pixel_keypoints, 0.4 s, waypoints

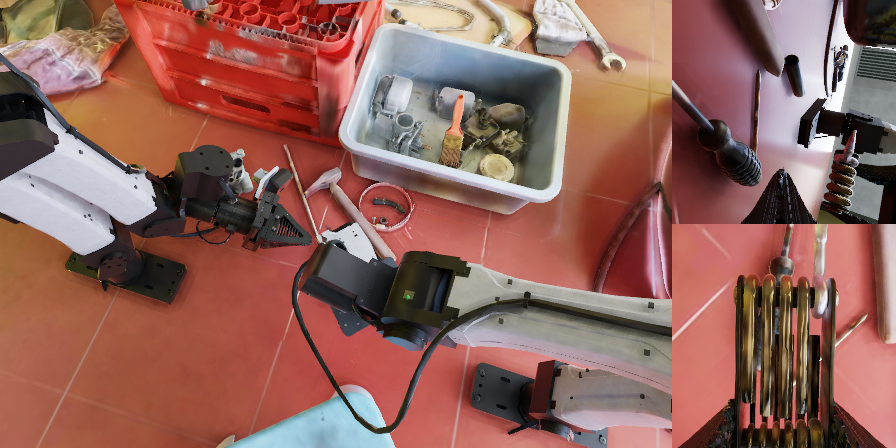R 27 97 639, -18 5 98, 87 -45 18, 40. L -53 23 704, 91 34 24, 36 -36 -86, 0. Camera 728, 1 -41 -91

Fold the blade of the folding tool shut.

R539610494511600500522591489 L401478493475509490471515490
